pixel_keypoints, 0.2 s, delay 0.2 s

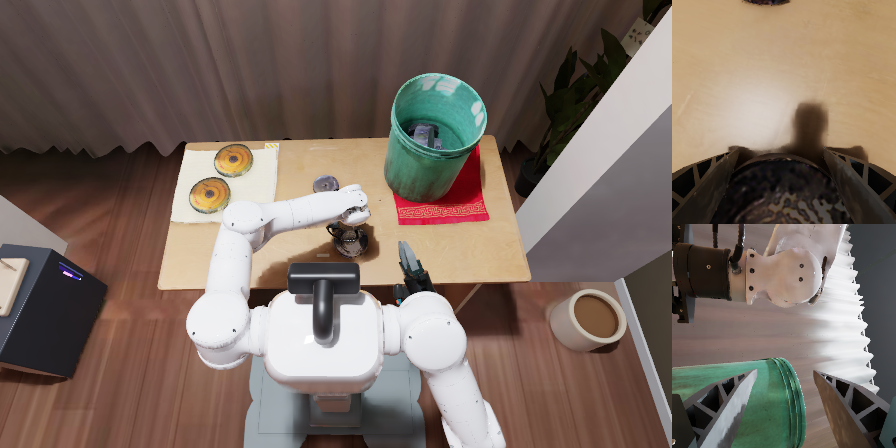R 191 60 1152, -37 -93 0, 8 -4 -100, 47. L 34 12 1377, -6 25 97, 95 -27 13, 68. Camera 1238, -2 -47 -88

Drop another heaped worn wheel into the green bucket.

R575616503557559516559557525 L518502491528514488506515496
